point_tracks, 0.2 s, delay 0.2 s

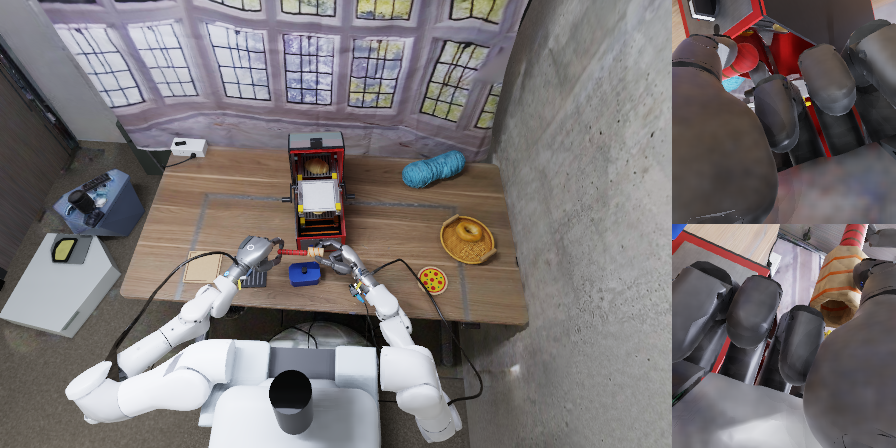R -59 99 1302, -100 -6 2, -5 63 -78, 28, tips -44 -146 235, -43 -185 237, -15 -137 142, 7 -135 145, 23 -142 130. L -183 94 1298, 43 11 90, 5 -99 10, 13, tips -34 153 227, -34 178 229, -12 139 145, 10 140 147, 28 145 133. Camera 1350, 2 -52 -86
0: (354.4, 255.8, 1.299)
1: (319.0, 248.8, 1.321)
2: (317.7, 258.7, 1.283)
3: (-0.044, -0.146, 0.235)
4: (-0.043, -0.185, 0.237)
5: (-0.015, -0.137, 0.142)
6: (0.007, -0.135, 0.145)
7: (0.023, -0.142, 0.130)
10: (259.0, 250.4, 1.191)
11: (281.1, 247.3, 1.300)
12: (280.5, 257.1, 1.297)
13: (-0.034, 0.153, 0.227)
14: (-0.034, 0.178, 0.229)
15: (-0.012, 0.139, 0.145)
16: (0.010, 0.140, 0.147)
17: (0.028, 0.145, 0.133)

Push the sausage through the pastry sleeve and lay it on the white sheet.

0: (354.4, 255.9, 1.299)
1: (318.6, 251.7, 1.310)
2: (318.1, 255.8, 1.294)
10: (263.0, 250.4, 1.191)
11: (284.7, 249.2, 1.300)
12: (284.3, 255.2, 1.298)
13: (-0.034, 0.152, 0.228)
14: (-0.034, 0.177, 0.229)
